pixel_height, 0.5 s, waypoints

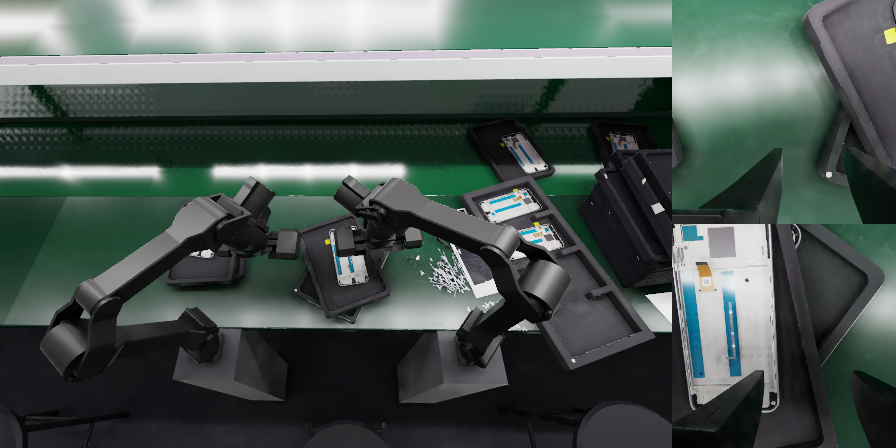R 72 725 357, -3 99 14, 99 1 13, 43. L -166 705 344, 24 95 22, 97 -21 -15, 31. Camera 838, -2 86 51, 100 3 0

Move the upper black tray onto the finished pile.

R418237172520506502499 L272251132500500500501
